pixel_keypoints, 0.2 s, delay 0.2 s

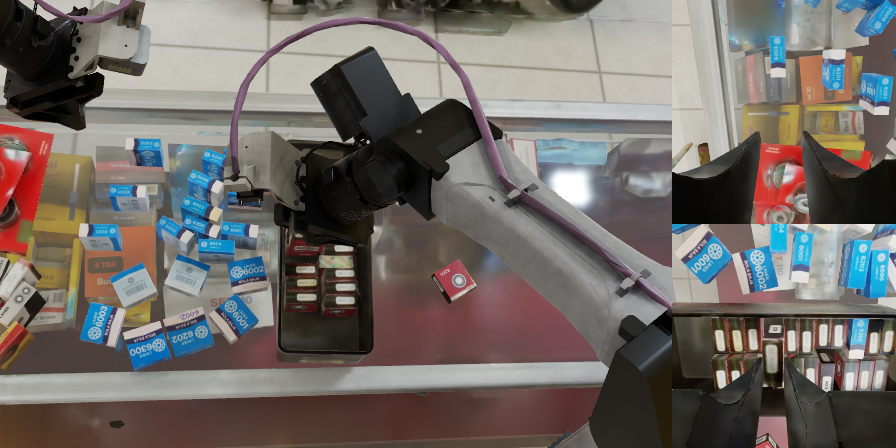R -27 9 804, -62 29 73, 0 -93 38, 15. L -268 -122 797, 44 33 84, 2 93 -38, 30. Camera 853, 13 -37 -92

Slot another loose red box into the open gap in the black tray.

R547461505472531506472504499 L155238500244361499249293501
